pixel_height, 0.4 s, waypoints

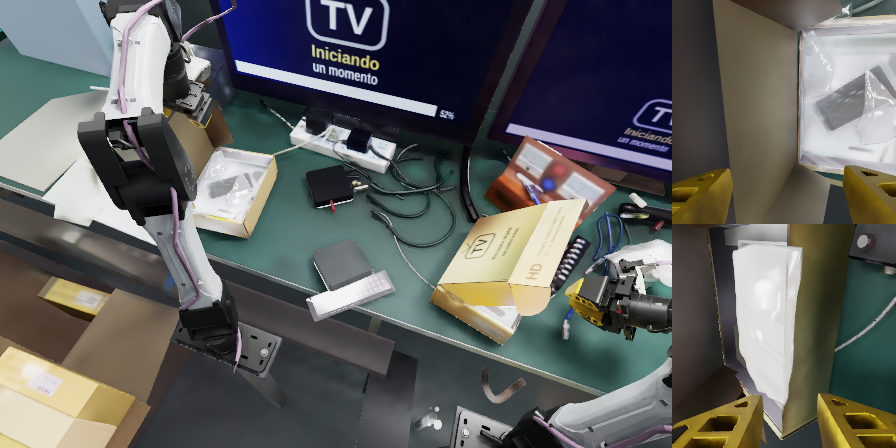R 445 644 263, -63 60 49, 51 80 -32, 27. L -315 495 597, -20 95 23, 95 25 -20, 58. Camera 750, 0 83 56, 100 0 0

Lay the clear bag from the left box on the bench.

R569299100504500515499 L198131223496493493501
